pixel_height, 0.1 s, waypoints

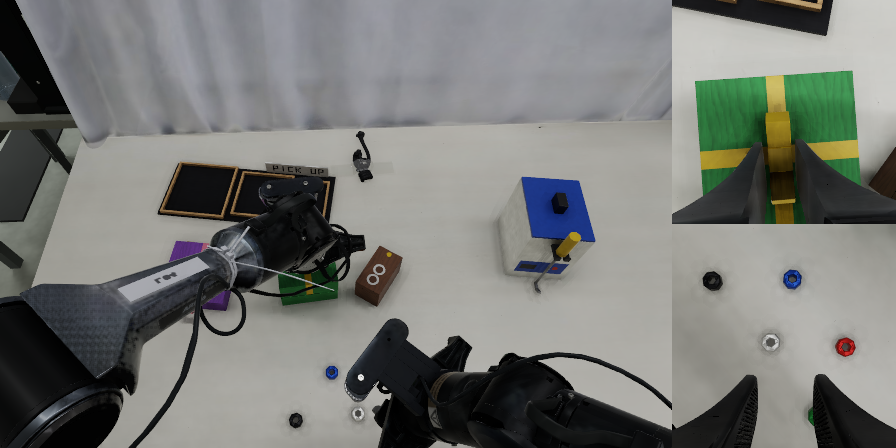R 64 532 111, -29 93 23, 63 0 78, 29. L -46 573 327, -5 92 38, 99 0 14, 12. Camera 655, 0 83 56, 100 0 0

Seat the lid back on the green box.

R391400124500499499499 L305255081498499501489
